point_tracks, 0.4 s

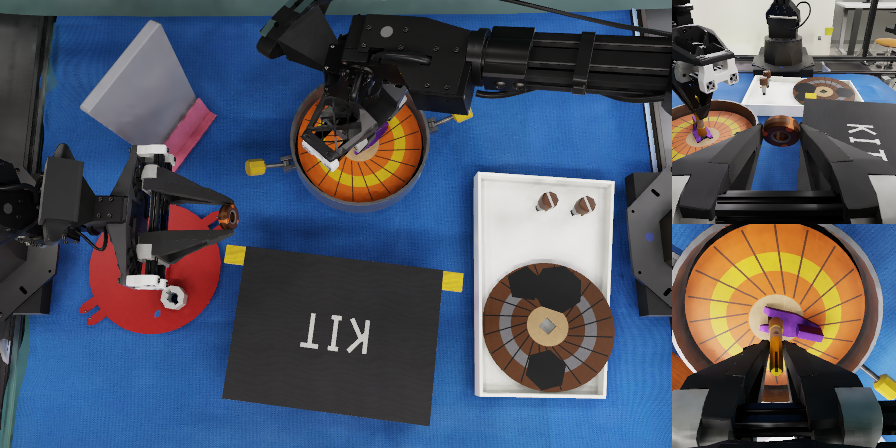R 30 -114 724, 1 19 98, 67 -73 13, 9. L -120 -7 635, 100 0 -1, 0 98 -22, 26. Camera 792, -2 -21 -98
0: (364.4, 89.5, 0.606)
1: (353.3, 138.7, 0.722)
2: (369.0, 121.7, 0.726)
10: (110.6, 217.6, 0.637)
11: (222.0, 238.6, 0.630)
12: (223.8, 196.3, 0.640)

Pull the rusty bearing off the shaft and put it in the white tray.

0: (363.0, 93.4, 0.616)
1: (355.6, 138.8, 0.732)
2: (366.4, 127.2, 0.735)
10: (110.6, 217.7, 0.637)
11: (222.5, 226.5, 0.633)
12: (223.3, 208.2, 0.637)
